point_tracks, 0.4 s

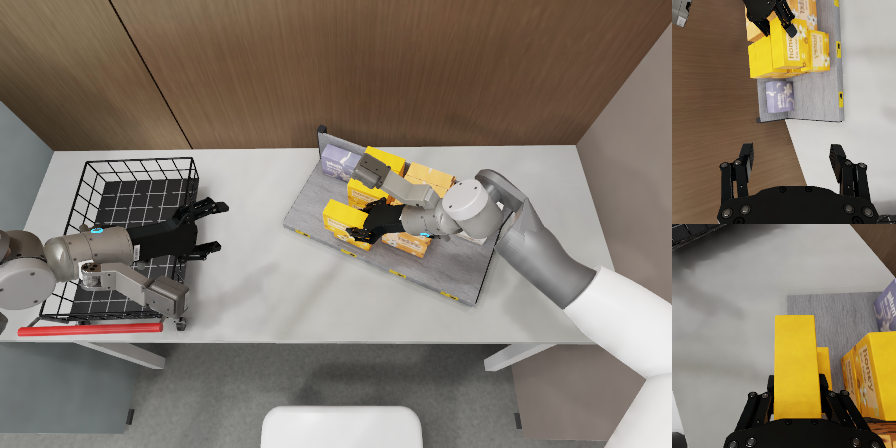R 39 -4 796, -61 5 79, 44 -80 40, 34. L -190 6 663, 70 -18 69, -29 81 51, 71. Camera 879, -3 -45 -89
0: (402.7, 218.1, 0.701)
1: (350.5, 233.5, 0.785)
2: (362.3, 211.1, 0.806)
10: (140.5, 243.8, 0.580)
11: (213.2, 249.8, 0.686)
12: (221.7, 204.0, 0.639)

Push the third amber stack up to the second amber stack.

0: (404.6, 218.9, 0.707)
1: (356.7, 226.8, 0.798)
2: (361.1, 218.5, 0.806)
10: (141.1, 244.3, 0.579)
11: (213.9, 250.9, 0.686)
12: (222.6, 204.6, 0.639)
